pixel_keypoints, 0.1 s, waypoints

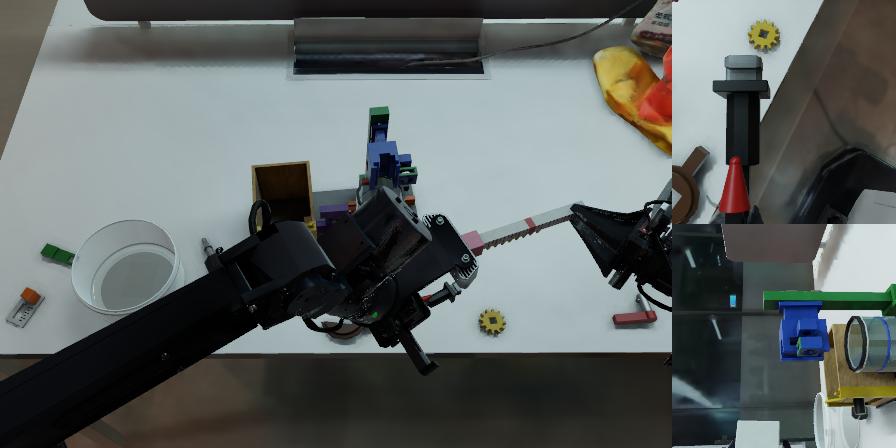R 294 -9 723, -74 -53 40, 6 55 83, 14. L 80 93 654, 49 25 84, 47 73 -49, 5. Camera 852, 0 -51 -86

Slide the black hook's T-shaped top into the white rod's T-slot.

R837573500744482508739496492 L535594504590638499582616497
